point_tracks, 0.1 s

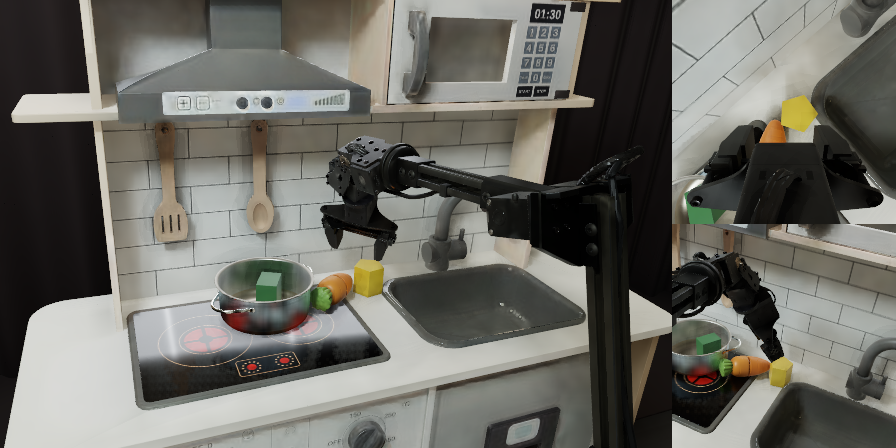R 29 25 758, 4 63 78, 93 26 -26, 51. Camera 384, 4 -93 -37
0: (357.0, 180.3, 0.665)
1: (333.2, 235.9, 0.767)
2: (383.8, 250.0, 0.749)

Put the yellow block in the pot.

0: (364.3, 177.2, 0.681)
1: (342.5, 236.9, 0.779)
2: (392.5, 250.1, 0.758)
